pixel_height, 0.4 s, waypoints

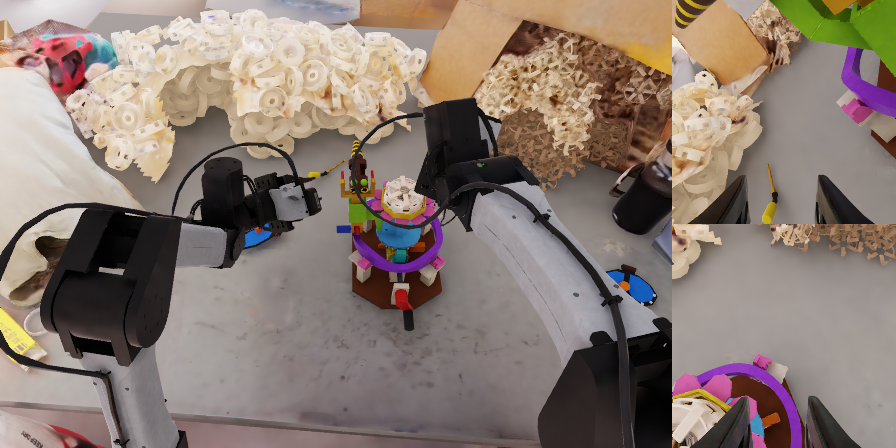R 188 517 503, 24 66 71, 92 7 -38, 29. L -46 610 566, 76 23 61, 29 71 -64, 36. Camera 752, 0 78 62, 100 0 0

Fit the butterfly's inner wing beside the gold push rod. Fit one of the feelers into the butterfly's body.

R486183217503517500501 L306185132480492491500
